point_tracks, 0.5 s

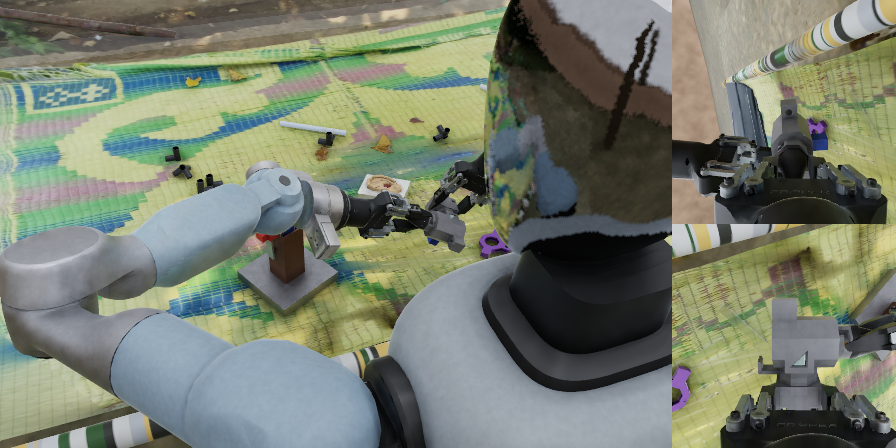R 194 -25 1155, -47 53 71, -88 -32 -35, 43. L 150 -7 1101, 84 9 54, -48 60 64, 31. Camera 883, 0 -75 -66
0: (484.1, 171.8, 1.071)
1: (456.5, 216.1, 1.166)
2: (428.0, 204.8, 1.144)
10: (366.2, 213.5, 1.036)
11: (414.1, 229.0, 1.117)
12: (430.6, 211.3, 1.084)

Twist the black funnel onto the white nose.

0: (484.4, 170.9, 1.071)
1: (446.8, 211.4, 1.159)
2: (437.8, 207.8, 1.152)
10: (366.9, 213.7, 1.035)
11: (412.4, 231.7, 1.121)
12: (433.8, 208.8, 1.079)
